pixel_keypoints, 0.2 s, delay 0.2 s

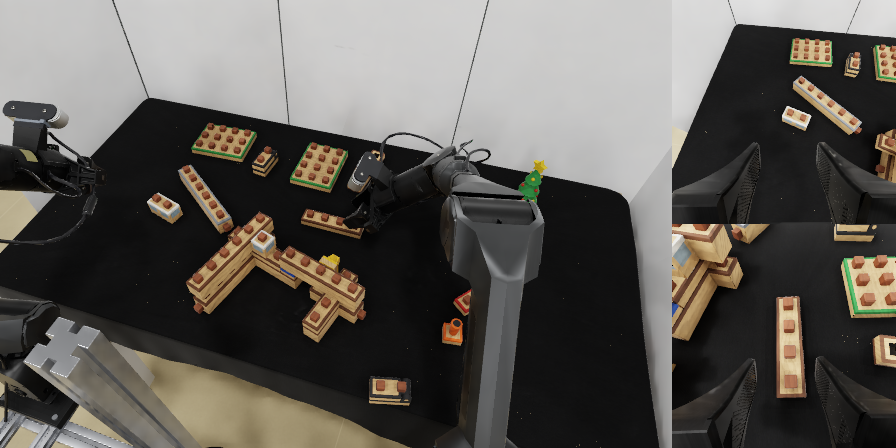R 36 -23 888, -67 30 68, 32 -72 62, 49. L -399 -78 725, 10 -4 99, 99 11 -9, 48. Camera 736, 0 -63 -77

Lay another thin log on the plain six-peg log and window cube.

R561454515508504513519463515 L192418500
